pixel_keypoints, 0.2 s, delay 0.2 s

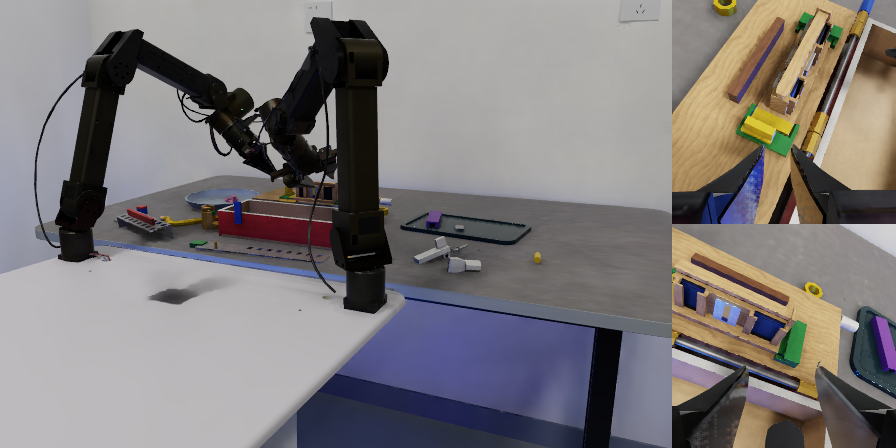R -31 -96 1318, 38 37 85, 91 -31 -27, 44. L -150 -121 1430, 68 72 12, 0 15 -99, 17. Camera 371, -1 -97 -26

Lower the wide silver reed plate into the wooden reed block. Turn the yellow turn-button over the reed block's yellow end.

R466390488477446482498423492 L404362494438422502438421497
